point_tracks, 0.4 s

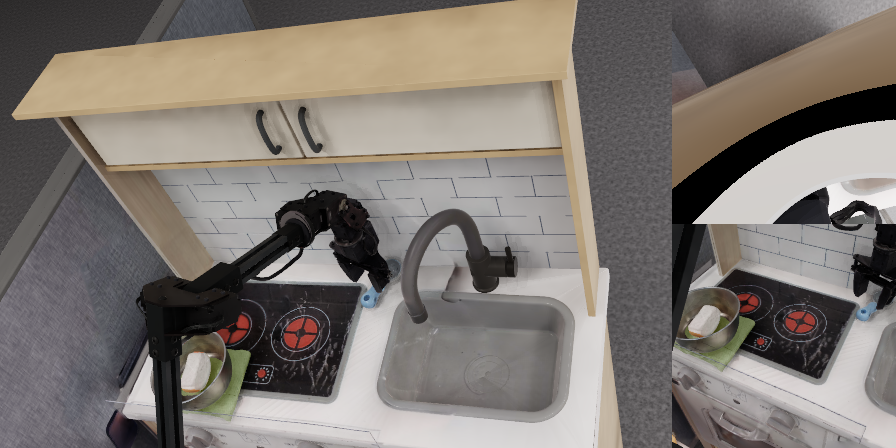R 45 76 1120, 32 63 71, 75 29 -60, 38. Camera 957, -31 -64 -70
0: (341.1, 224.0, 1.035)
1: (352.2, 270.3, 1.137)
2: (383.4, 283.7, 1.102)

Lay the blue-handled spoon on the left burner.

0: (349.3, 234.2, 1.049)
1: (369.5, 283.0, 1.140)
2: (380.2, 287.7, 1.128)
